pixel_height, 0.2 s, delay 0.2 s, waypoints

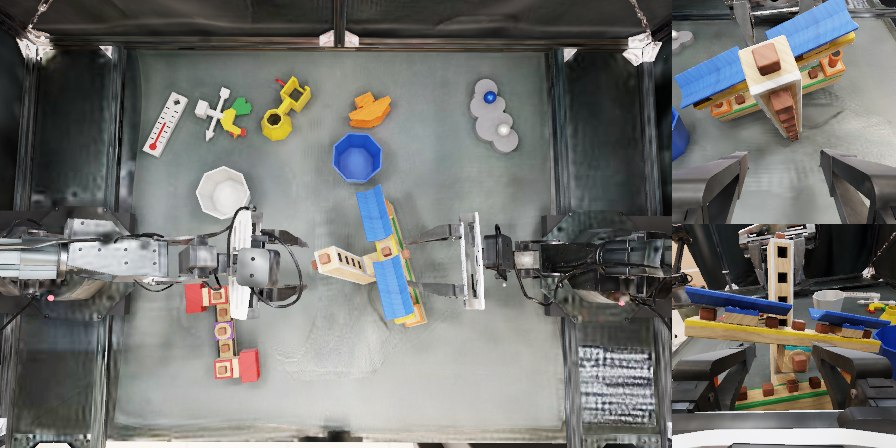R 126 735 9, -99 16 -2, -1 12 99, 55. L -50 708 5, 80 60 -3, -3 0 -100, 54. Camera 864, 1 100 10, 100 -1 0

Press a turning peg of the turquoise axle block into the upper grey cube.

R409263139500500500501 L299265154500499499501
